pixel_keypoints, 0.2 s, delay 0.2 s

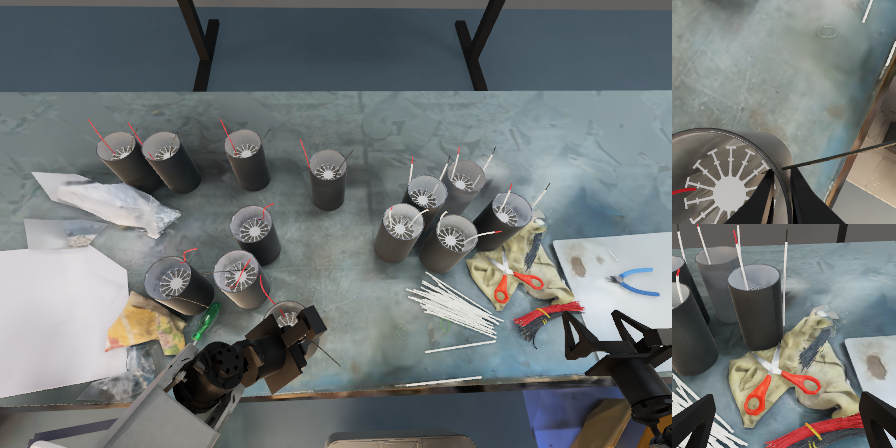R 463 169 592, -4 -67 74, 100 0 6, 90. L -59 214 593, 48 12 87, 52 76 -39, 10. Camera 795, 3 -44 -90

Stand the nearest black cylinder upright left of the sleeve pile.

R803741496727639497782638497 L450678513495682499492666494
